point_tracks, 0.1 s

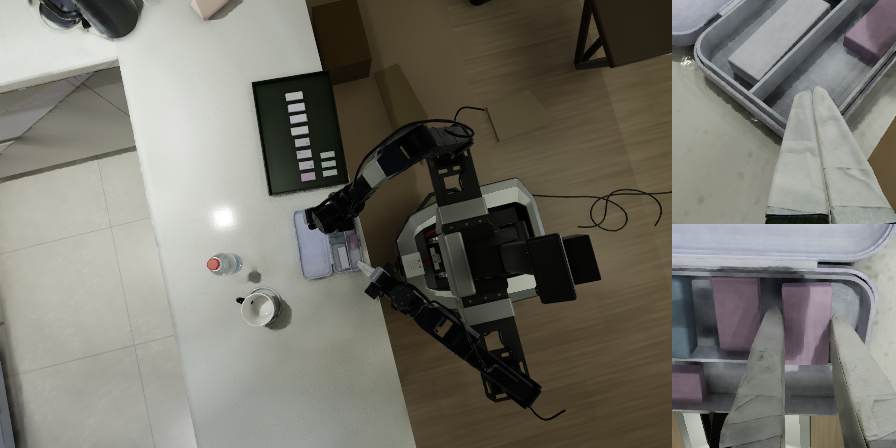R -6 -22 1215, -24 13 96, -22 -97 8, 21. L 78 125 1207, -71 -53 46, 63 -78 7, 0. Camera 1234, 0 -9 -100
0: (344.5, 209.7, 1.100)
1: (335.5, 223.3, 1.214)
2: (332.5, 209.9, 1.217)
10: (394.9, 291.9, 1.152)
11: (365.0, 264.2, 1.208)
12: (360.8, 269.6, 1.206)

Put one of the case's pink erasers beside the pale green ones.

0: (342.5, 199.2, 1.079)
1: (332.4, 213.4, 1.192)
2: (329.8, 201.7, 1.195)
10: (395.4, 292.5, 1.157)
11: (366.2, 264.9, 1.215)
12: (361.9, 270.2, 1.214)
